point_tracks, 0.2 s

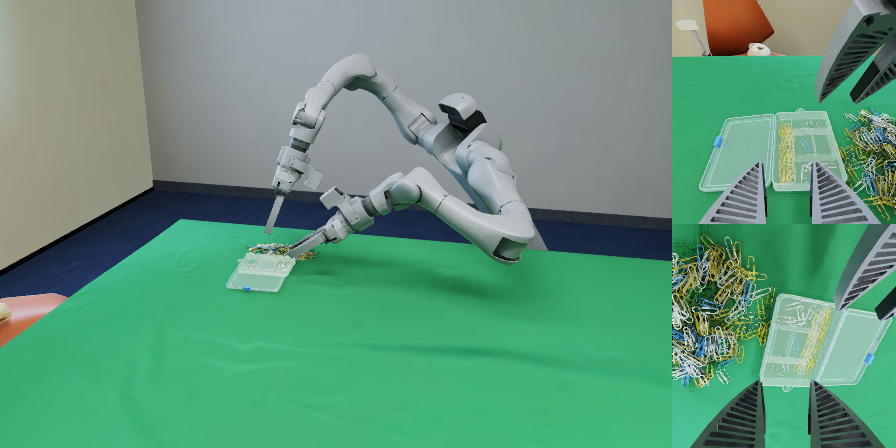R -194 9 1836, -36 93 10, 6 14 -99, 46. L -111 71 1765, -82 48 33, 18 -33 93, 47. Camera 754, 0 -94 -34
0: (283.6, 188.6, 1.824)
1: (269.5, 225.7, 1.869)
2: (268.6, 228.9, 1.804)
10: (331.1, 229.3, 1.726)
11: (298.9, 245.3, 1.796)
12: (293.1, 254.1, 1.734)

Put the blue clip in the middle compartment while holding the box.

done
